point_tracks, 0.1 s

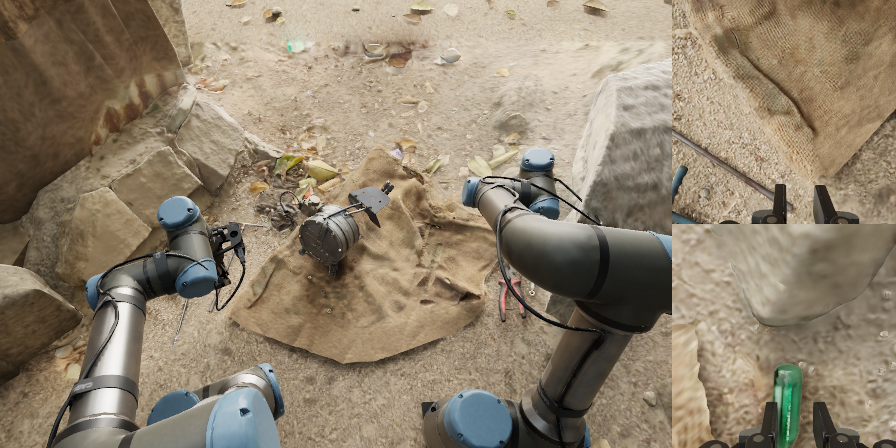R 575 28 1232, 24 60 76, 95 0 -30, 26. L -288 140 1040, 9 53 84, 35 78 -52, 22. Camera 1110, -1 -55 -83
0: (527.3, 208.8, 1.141)
1: (514.3, 233.2, 1.239)
2: (530.7, 233.3, 1.225)
10: (208.6, 256.7, 0.938)
11: (226.8, 284.7, 1.029)
12: (223.5, 271.1, 1.050)

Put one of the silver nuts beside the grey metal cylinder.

0: (527.4, 208.4, 1.139)
1: (514.3, 232.9, 1.238)
2: (530.9, 233.0, 1.224)
10: (208.5, 256.8, 0.938)
11: (226.8, 284.8, 1.029)
12: (223.4, 271.1, 1.051)
